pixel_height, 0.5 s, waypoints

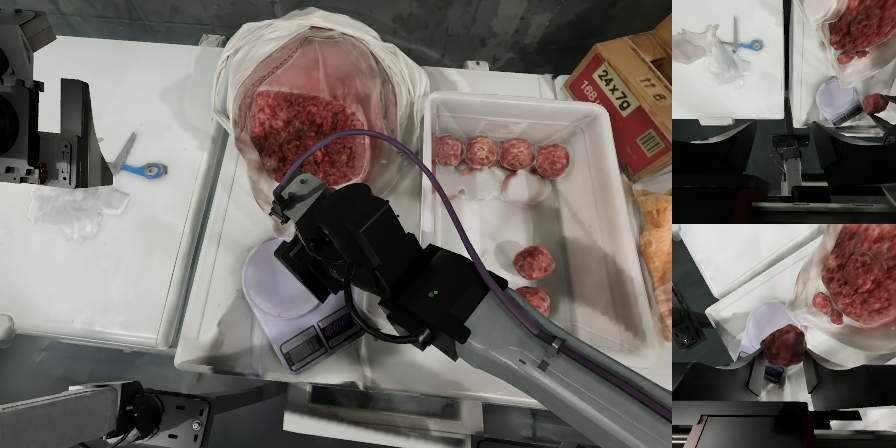R -33 531 167, -62 65 45, 60 2 80, 54. L -305 381 220, 8 88 46, 99 -2 -14, 87. Camera 691, 0 93 37, 100 0 0

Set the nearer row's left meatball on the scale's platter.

R282260128507508507496 L066169310
